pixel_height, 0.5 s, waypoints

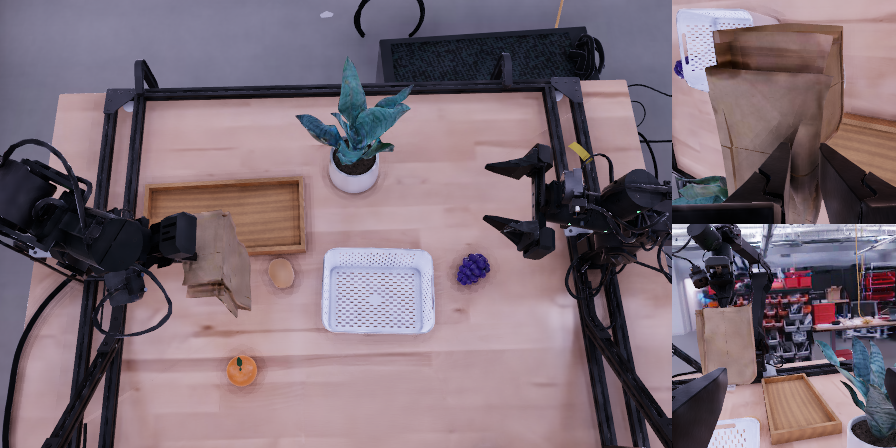R 227 766 317, -98 -16 14, 13 7 99, 80. L -220 739 212, 53 85 3, -84 53 -3, 10. Camera 1003, -1 94 33, 100 1 0

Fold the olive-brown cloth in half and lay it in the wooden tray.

R492192237500500500500 L165221256500499503490
